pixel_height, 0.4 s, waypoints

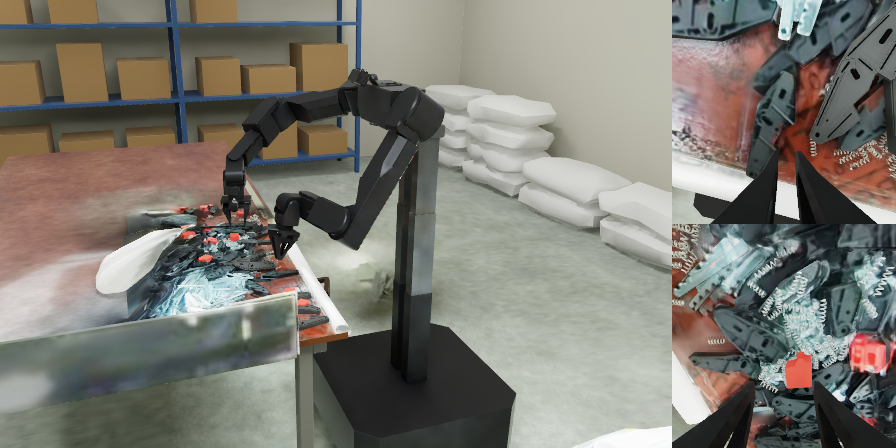R -342 703 1935, 0 100 -2, -100 0 -8, 45. L -179 735 1720, -19 97 -13, -54 1 84, 14. Base. Camera 796, 0 34 94, 100 0 0

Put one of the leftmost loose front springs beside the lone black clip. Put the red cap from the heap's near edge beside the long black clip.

R236222092500488500501 L278254059498498502501
